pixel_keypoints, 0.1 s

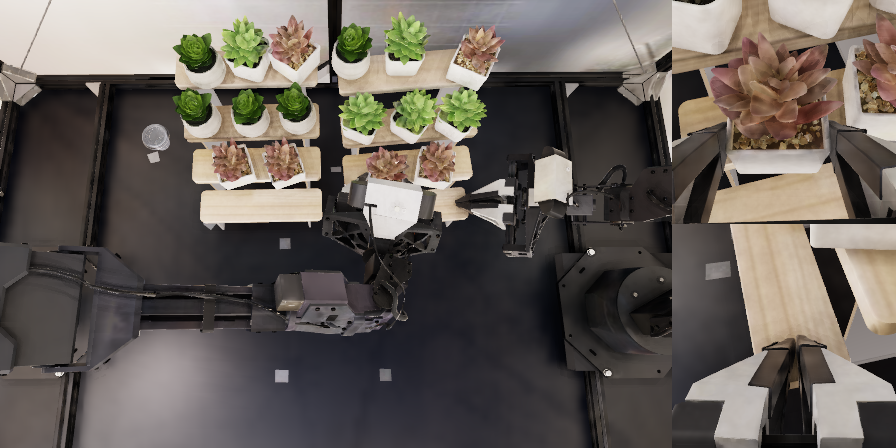R 205 -33 667, -86 -1 50, 13 -97 21, 0. L 72 -61 602, 14 -73 67, 99 15 -4, 51. Camera 713, 0 -21 -98

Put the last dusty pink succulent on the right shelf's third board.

R710468503626481505627464505 L541524518564436516531429515
